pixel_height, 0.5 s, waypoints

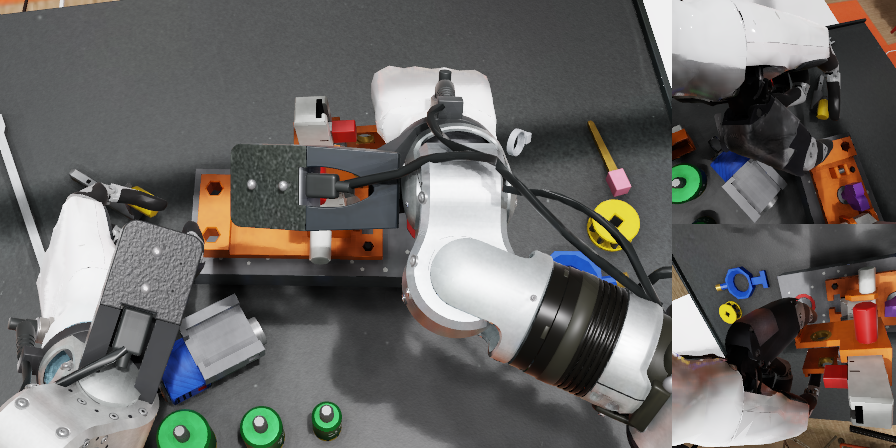R 35 644 319, -15 99 1, 1 -1 100, 42, tips 11 77 184, 0 134 184, -11 82 116, -28 85 117, -46 87 119. L -116 643 277, 51 63 59, 79 -8 -61, 25, tips 6 -84 183, -4 -125 180, -16 -83 118, -33 -83 117, -51 -87 118. Camera 769, 0 92 39, 100 0 0

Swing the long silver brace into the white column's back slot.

R362152146500501500506t500500500i500500500 L120239101514508541498i500501500
